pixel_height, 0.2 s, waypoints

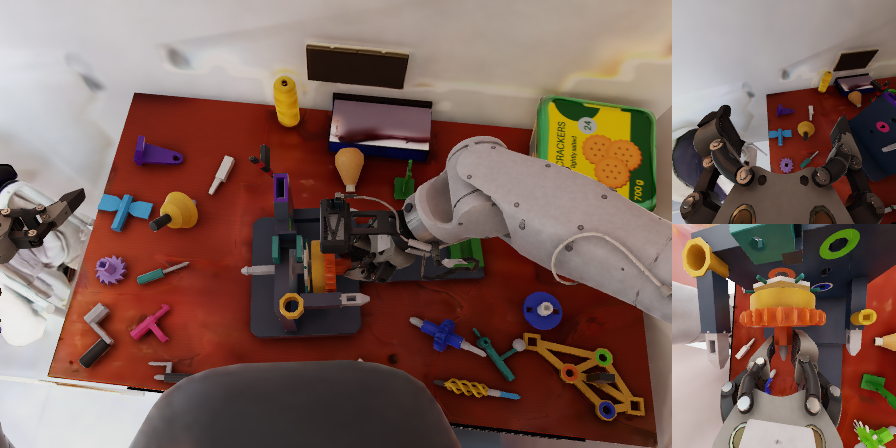R 21 716 216, -62 77 -16, -2 19 98, 23. L -372 558 284, 24 27 93, 97 3 -26, 121. Camera 852, 0 93 37, 100 0 0

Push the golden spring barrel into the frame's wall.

R344267135500500500477
